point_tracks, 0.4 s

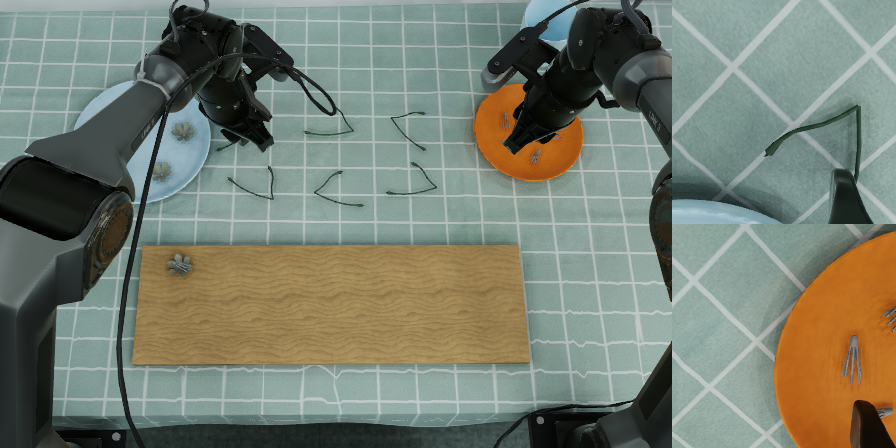R 243 -121 877, -12 24 96, 70 -67 25, 14. L -128 -125 908, 3 29 96, 68 70 -24, 22. Camera 847, 2 -34 -94
0: (568.1, 88.3, 0.761)
1: (518.0, 137.4, 0.872)
2: (535.1, 120.2, 0.881)
10: (221.8, 85.3, 0.794)
11: (249.6, 139.7, 0.903)
12: (229.2, 118.6, 0.913)

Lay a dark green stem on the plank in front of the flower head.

0: (568.0, 88.4, 0.761)
1: (517.8, 137.6, 0.872)
2: (535.1, 120.1, 0.881)
10: (224.5, 94.3, 0.814)
11: (251.4, 146.2, 0.924)
12: (231.1, 125.5, 0.934)
